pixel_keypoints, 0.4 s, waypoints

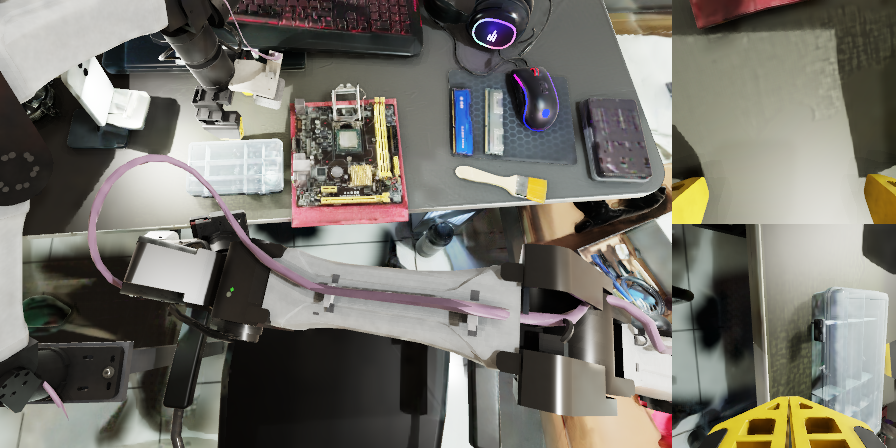R -170 5 526, -35 -37 86, -4 -91 -41, 0. L -164 -199 622, 17 31 94, -13 95 -29, 80. Camera 559, 1 -28 -96

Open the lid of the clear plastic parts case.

R393562500387514500385496500 L372270490399387488412303497
